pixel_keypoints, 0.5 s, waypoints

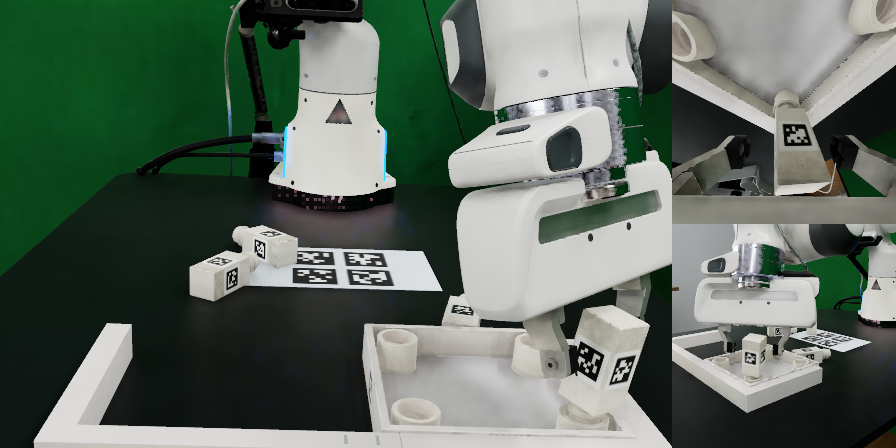R 168 75 495, 14 99 7, 76 -15 64, 67. Camera 289, 5 -96 -28

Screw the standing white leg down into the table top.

R793395438737702477784635509
